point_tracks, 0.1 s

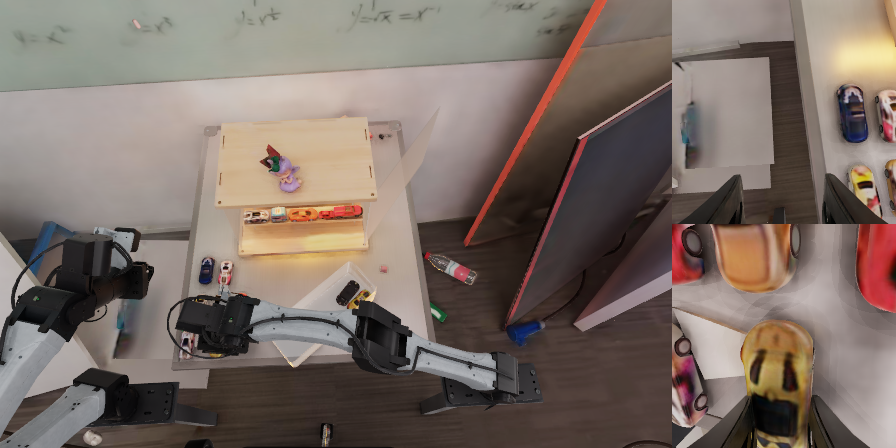R -264 269 915, -39 43 81, 92 20 33, 28. L -409 97 845, 2 -12 99, 100 5 -2, 40. Camera 956, 1 -47 -88
0: (227.8, 331.9, 0.817)
1: (207.8, 342.5, 0.907)
2: (229.5, 344.5, 0.923)
10: (105.4, 286.5, 0.726)
11: (153.6, 271.2, 0.844)
12: (124.9, 269.8, 0.846)

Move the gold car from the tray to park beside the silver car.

0: (226.2, 331.5, 0.816)
1: (206.4, 341.8, 0.905)
2: (225.3, 343.7, 0.920)
10: (105.4, 286.6, 0.726)
11: (153.8, 271.3, 0.844)
12: (124.6, 269.9, 0.846)
